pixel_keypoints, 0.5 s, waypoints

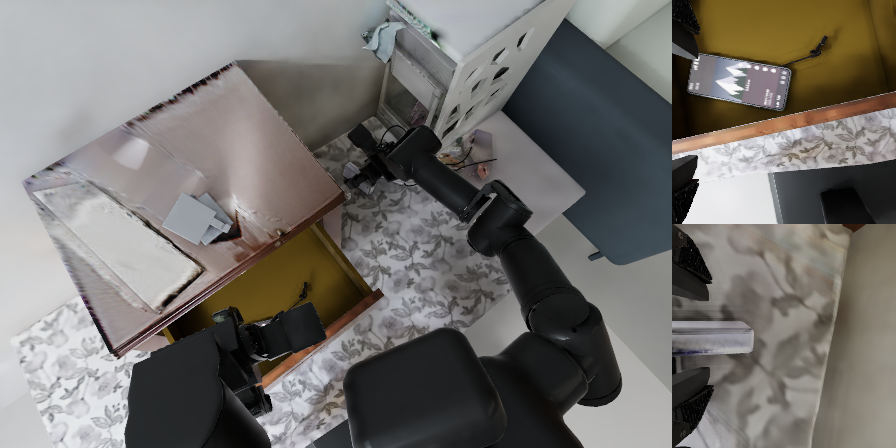R 66 -160 1237, -35 2 94, 67 -69 27, 61. L -136 221 629, 0 33 94, 40 87 -30, 82. Camera 1167, 0 -33 -94

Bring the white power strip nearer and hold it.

R536421520510442518529414518 L399703500428752499407656501
